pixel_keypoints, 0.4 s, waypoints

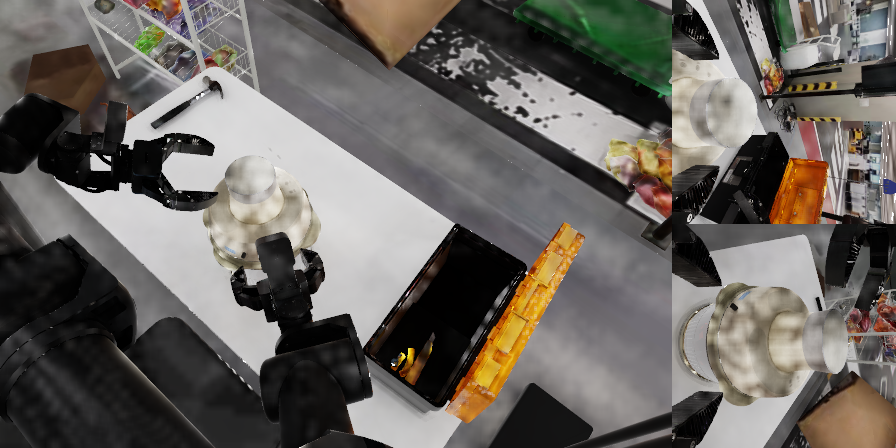R -119 65 880, -28 -37 89, 95 -27 19, 104. L -207 -92 876, 91 5 40, 19 84 -52, 103. Camera 1024, 0 -53 -85

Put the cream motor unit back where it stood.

R427481449385461458453435455 L322457560391495547385417547
